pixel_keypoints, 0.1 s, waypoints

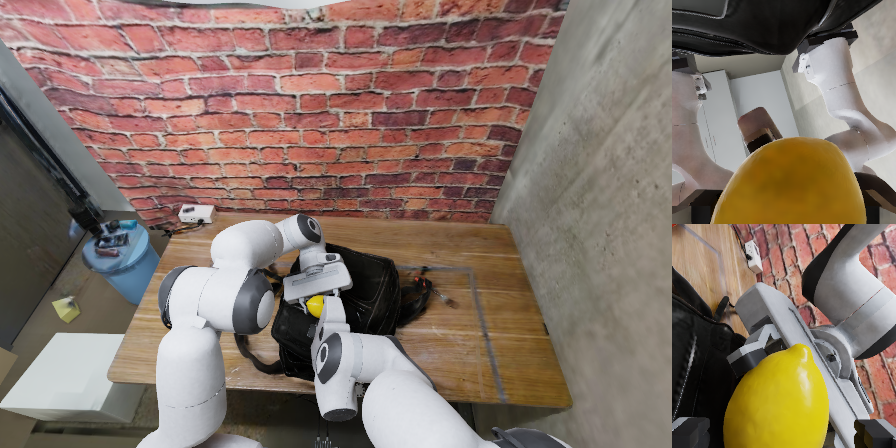R -36 244 919, -15 -52 84, 23 -85 -48, 78. L -42 233 941, 17 81 -56, 96 -27 -11, 65. Camera 1146, 1 -64 -77

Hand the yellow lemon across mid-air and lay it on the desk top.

R491678518481643513488608519 L479567500498618500472627499
